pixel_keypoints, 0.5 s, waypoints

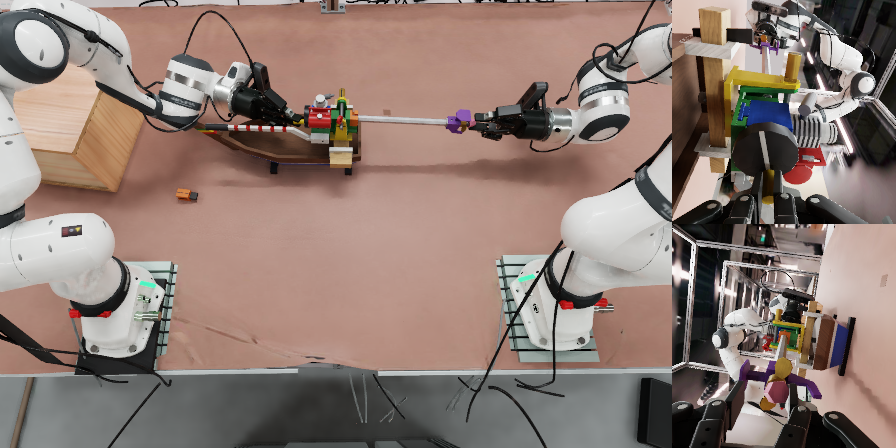R 358 -261 1041, -100 -4 -3, -5 30 95, 41. L -100 -262 1028, 89 38 -24, -1 -52 -86, 13. Camera 1027, 0 -37 -93

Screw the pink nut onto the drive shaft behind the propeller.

R684352502642359506634343503 L422325499461343503461352492
